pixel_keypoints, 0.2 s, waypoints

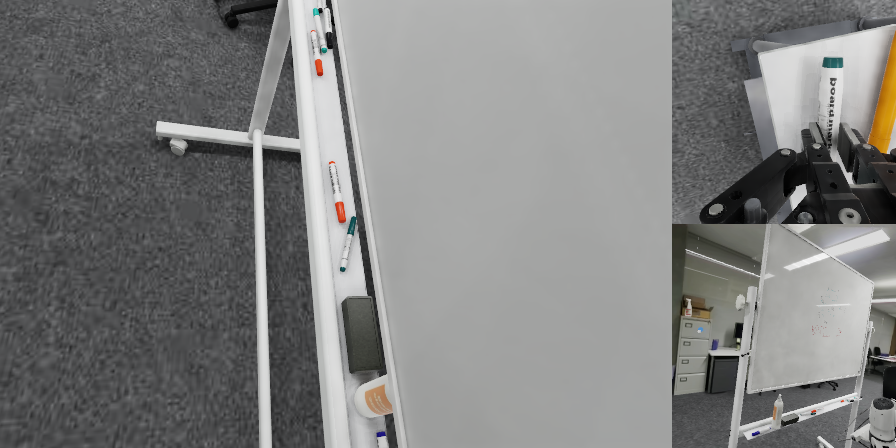R 479 119 927, -29 23 93, 14 -95 28, 18. Camera 708, 31 -45 -84

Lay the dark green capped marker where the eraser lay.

R792563442738583451738568446
